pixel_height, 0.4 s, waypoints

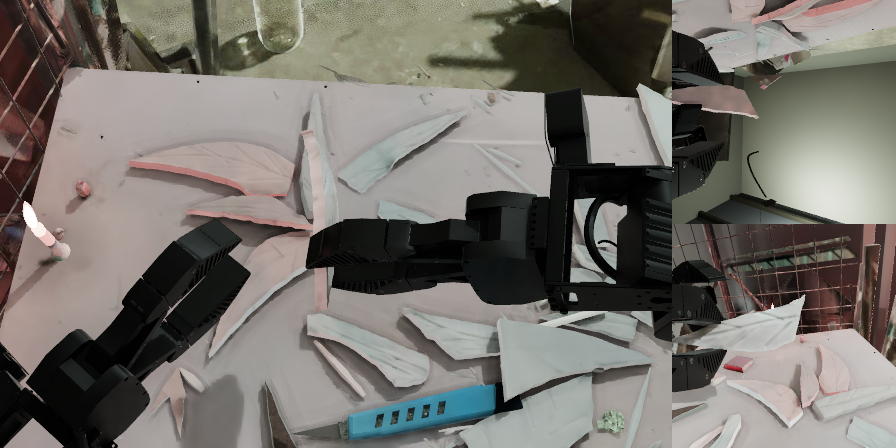R -5 630 269, -92 39 10, 38 92 -10, 26. L -86 611 267, 65 1 76, -1 -100 2, 61. Camera 777, 0 90 43, 100 0 0

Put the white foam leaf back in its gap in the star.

R361253125519476452492 L229255165500500500501
